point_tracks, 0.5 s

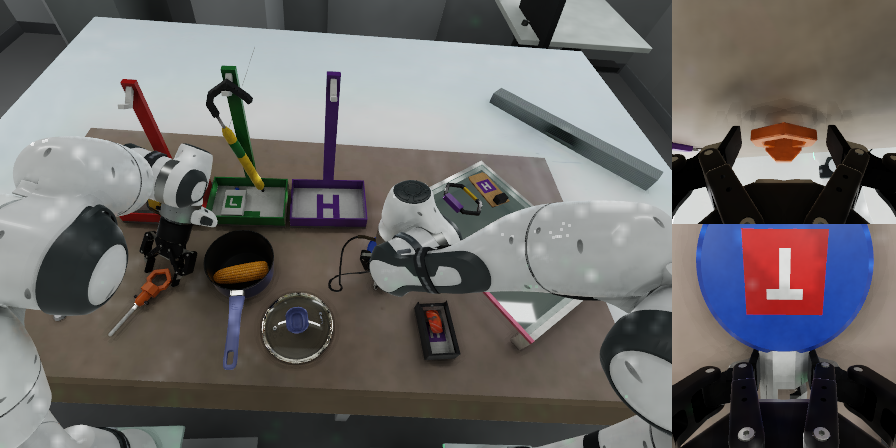R 123 138 928, -6 57 82, 98 20 -7, 39. L -444 139 891, -35 92 21, 90 39 -22, 82. Camera 851, 5 -57 -82
0: (390.8, 253.2, 0.829)
1: (371.4, 273.6, 0.930)
2: (393.5, 278.3, 0.926)
10: (173.1, 235.7, 0.867)
11: (177.3, 287.1, 0.880)
12: (145.6, 270.1, 0.902)

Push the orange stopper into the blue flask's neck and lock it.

0: (390.8, 253.2, 0.829)
1: (378.7, 275.1, 0.929)
2: (386.2, 276.8, 0.927)
10: (172.4, 236.5, 0.864)
11: (176.6, 288.1, 0.878)
12: (145.0, 271.1, 0.900)
